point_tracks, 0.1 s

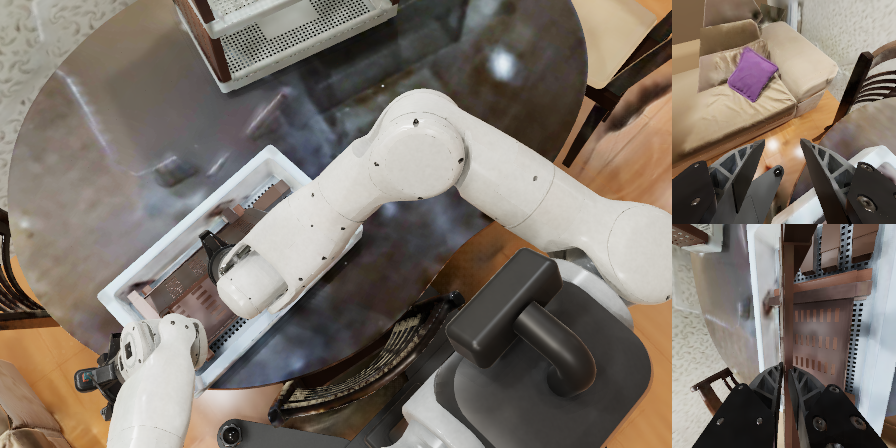R -214 71 1091, -40 -5 91, 57 77 30, 4. L -380 283 1000, -60 45 67, -27 -89 36, 43. Camera 1209, 0 -37 -93
0: (233.3, 271.8, 0.981)
1: (212.5, 258.6, 1.087)
2: (220.7, 268.4, 1.094)
10: (132.8, 375.4, 0.920)
11: (102.8, 377.1, 1.011)
12: (108.1, 415.0, 0.989)

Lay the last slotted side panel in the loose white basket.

0: (243.3, 280.0, 0.992)
1: (223.0, 269.2, 1.100)
2: (230.0, 277.4, 1.105)
10: (132.7, 375.5, 0.920)
11: (102.7, 377.1, 1.011)
12: (108.1, 415.4, 0.989)
